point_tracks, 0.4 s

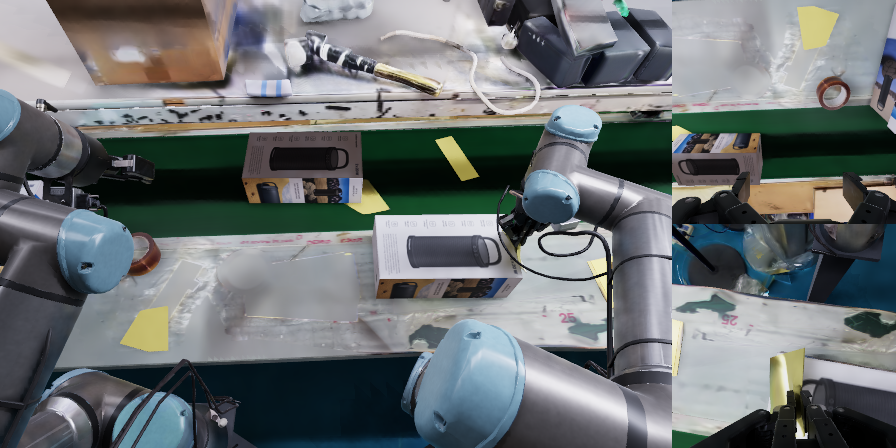R 392 33 889, 5 62 78, -98 20 -9, 9. L -366 -80 711, 0 9 100, -100 0 0, 88. Camera 972, 0 -56 -83
0: (536.4, 202.7, 0.795)
1: (524.5, 238.0, 0.891)
2: (512.0, 240.7, 0.888)
10: (80.5, 160.4, 0.592)
11: (91.8, 177.2, 0.711)
12: (154.4, 177.5, 0.711)

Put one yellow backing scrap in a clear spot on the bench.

0: (449.2, 195.4, 0.814)
1: (452.9, 231.5, 0.904)
2: (443.9, 233.5, 0.905)
